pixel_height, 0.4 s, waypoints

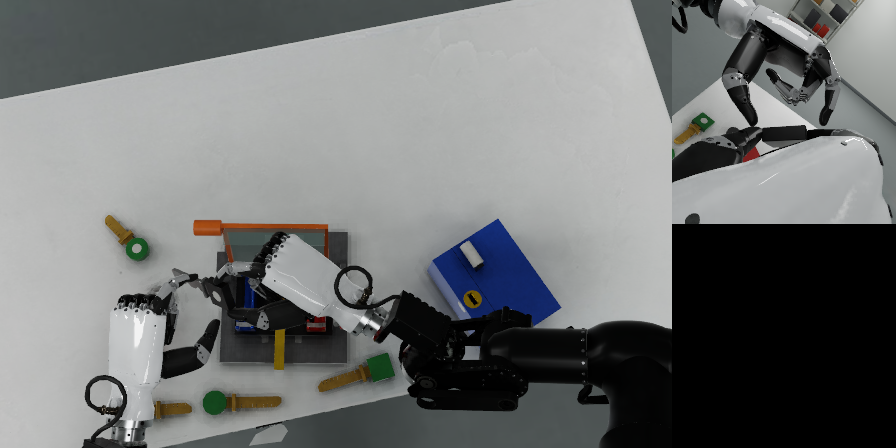R -136 1025 176, -93 29 -20, -34 -58 74, 35, tips -18 113 202, -19 173 220, -32 110 174, -53 115 167, -72 125 156. L -164 1027 167, 77 29 57, -33 -57 75, 58, tips 29 101 189, 31 193 198, 39 126 148, 60 131 142, 81 134 135. Camera 1276, 0 97 25, 100 0 0

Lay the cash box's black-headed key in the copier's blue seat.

R225297251500500500465t500500500i500500500 L215295244500499500498t500500500
